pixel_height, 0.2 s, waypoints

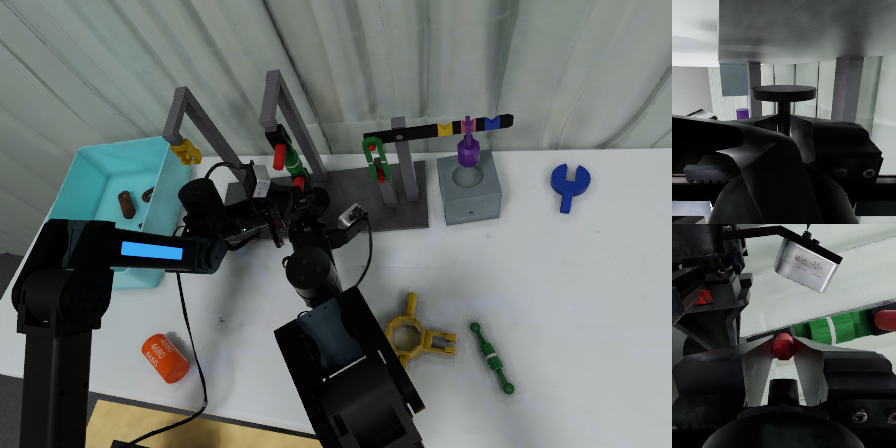R -223 580 415, -24 -6 97, 25 -97 0, 16. L -223 635 453, 93 14 34, -34 1 94, 13. Camera 705, -22 84 50, 97 26 0

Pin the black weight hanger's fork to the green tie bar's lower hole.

R297194124499500500484 L308195070500501500487
